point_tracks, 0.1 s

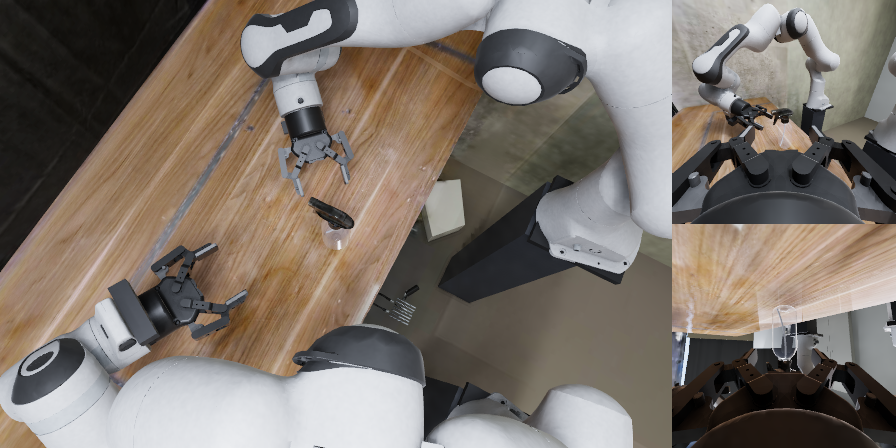R -24 -74 886, 28 96 10, 96 -28 7, 85. L -174 76 714, 80 -49 35, 58 79 -22, 85. Camera 940, 0 -27 -96
0: (307.1, 129.1, 0.874)
1: (298.9, 194.6, 0.882)
2: (348.8, 180.2, 0.890)
10: (159.0, 312.2, 0.671)
11: (245.8, 297.4, 0.702)
12: (211.9, 245.0, 0.725)

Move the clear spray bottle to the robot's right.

0: (315.9, 160.3, 0.901)
1: (307.3, 223.5, 0.912)
2: (355.7, 209.6, 0.919)
10: (160.1, 312.2, 0.671)
11: (246.9, 297.4, 0.702)
12: (212.8, 245.0, 0.725)
